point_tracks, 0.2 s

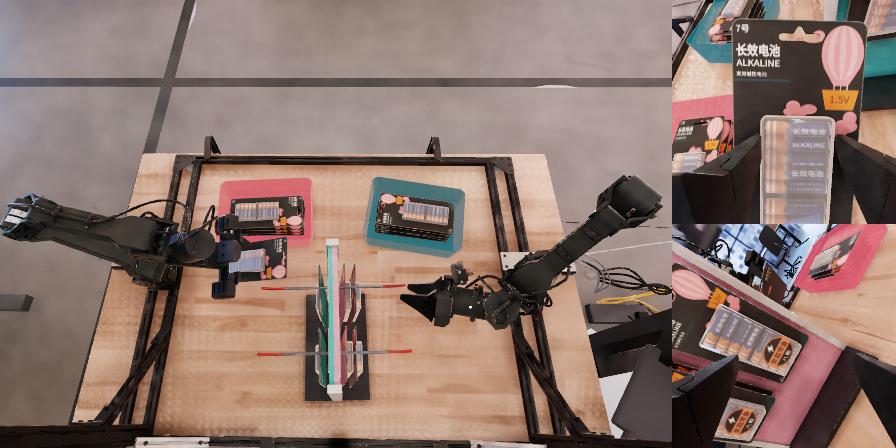R 156 147 857, -94 -12 32, 33 -10 94, 79. L -184 81 916, 74 15 66, 2 97 -25, 50. Camera 1026, -1 -42 -91
0: (469.3, 303.7, 0.819)
1: (405.9, 299.9, 0.811)
2: (413.4, 287.7, 0.904)
10: (203.8, 254.5, 0.838)
11: (254.0, 275.6, 0.907)
12: (254.9, 244.8, 0.925)

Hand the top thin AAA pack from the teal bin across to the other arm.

0: (470.6, 298.7, 0.823)
1: (407.1, 292.2, 0.820)
2: (416.1, 284.9, 0.913)
10: (200.9, 259.3, 0.834)
11: (253.2, 270.9, 0.904)
12: (253.7, 258.1, 0.912)
